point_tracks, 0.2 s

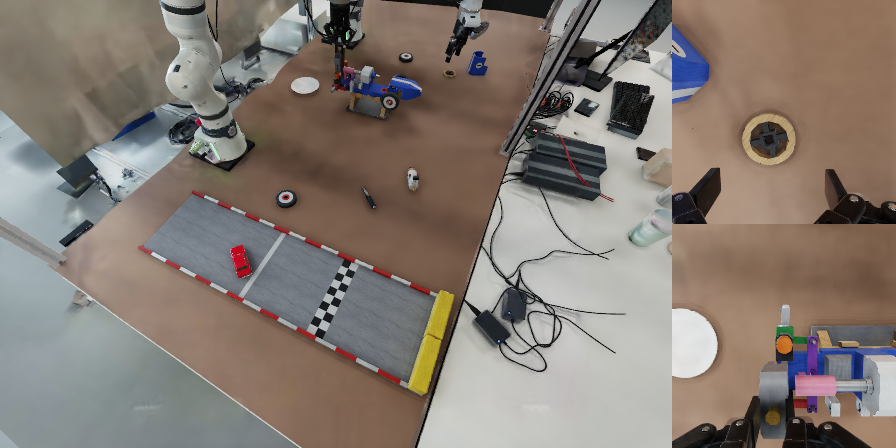R 17 -718 1246, 1 55 83, 92 32 -22, 24. L 565 -805 1473, -4 55 83, -67 60 -43, 87. Camera 869, -2 -56 -83
0: (340.0, 17.3, 1.146)
1: (335.1, 48.9, 1.251)
2: (345.0, 51.0, 1.241)
10: (461.4, 32.1, 1.373)
11: (446.4, 62.9, 1.450)
12: (457.5, 54.7, 1.496)

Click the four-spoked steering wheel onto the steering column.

0: (340.0, 17.2, 1.147)
1: (337.8, 49.5, 1.249)
2: (342.3, 50.4, 1.244)
10: (461.2, 34.4, 1.382)
11: (447.0, 65.1, 1.461)
12: (459.0, 56.4, 1.502)
